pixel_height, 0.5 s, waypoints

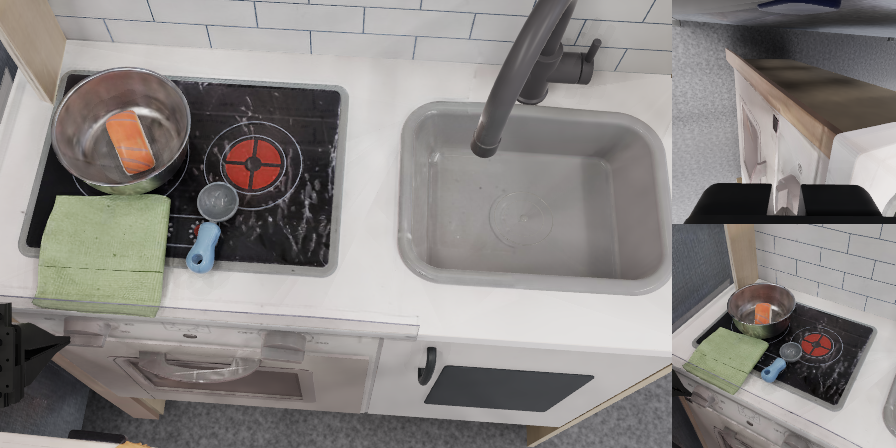R -244 643 171, 11 91 41, 1 -41 91, 0. Camera 675, 0 91 40, 100 0 0

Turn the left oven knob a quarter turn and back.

R055340027500502497500
